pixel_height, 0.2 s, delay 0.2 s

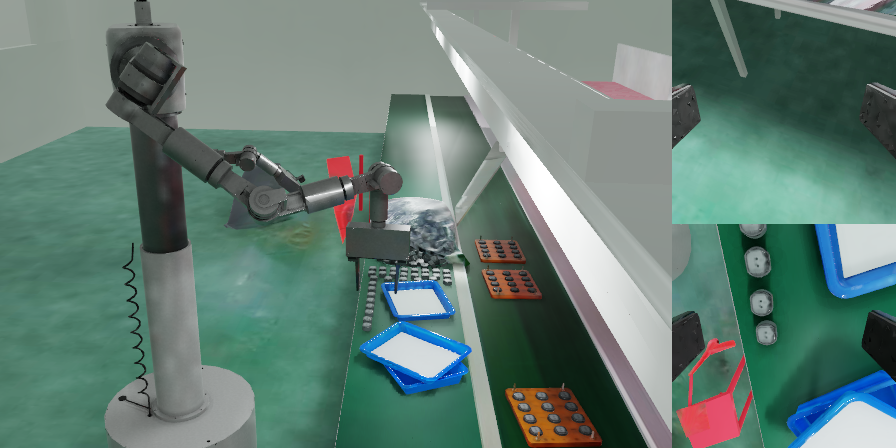R 110 750 1567, 0 100 0, 98 0 -19, 94. L -96 782 2431, 74 65 19, 25 0 -97, 94. Base. Camera 861, 0 34 94, 100 0 0

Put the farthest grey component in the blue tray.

R377286111 L312199079500500500499 B520503515
